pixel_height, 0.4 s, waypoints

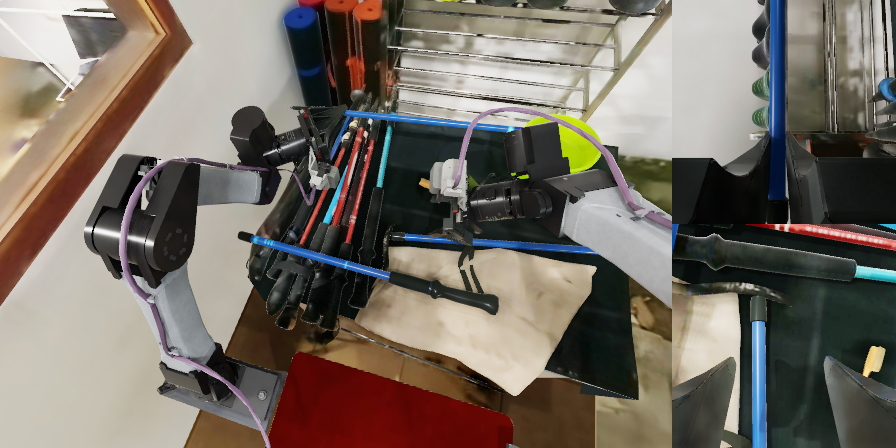R 116 550 273, -82 54 21, 15 -16 98, 66. L -48 474 478, 95 -1 31, 0 100 1, 10. Camera 644, -12 89 44, 99 13 0

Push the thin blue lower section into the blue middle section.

R432215090498499501499 L342115169499500500490
